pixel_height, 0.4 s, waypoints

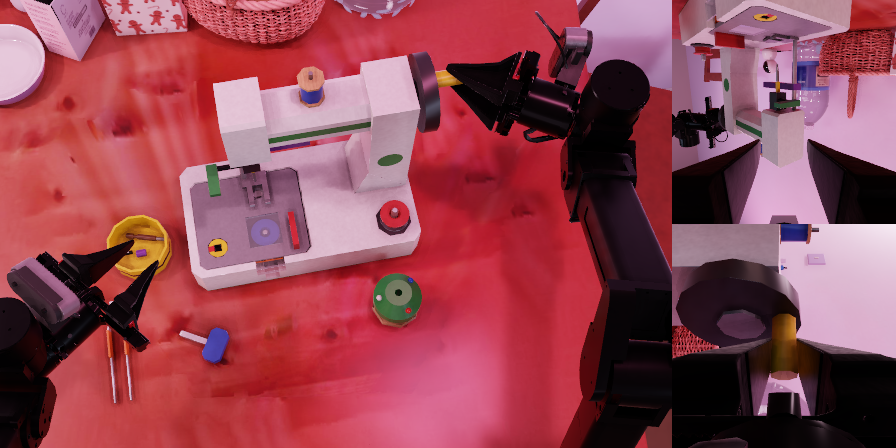R 139 827 510, -92 0 39, 0 -100 0, 18. L -237 925 317, 62 17 76, -77 0 63, 40. Camera 1106, 0 93 36, 100 0 0

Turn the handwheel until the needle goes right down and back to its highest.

R454074280500500500495 L139258181500500500501
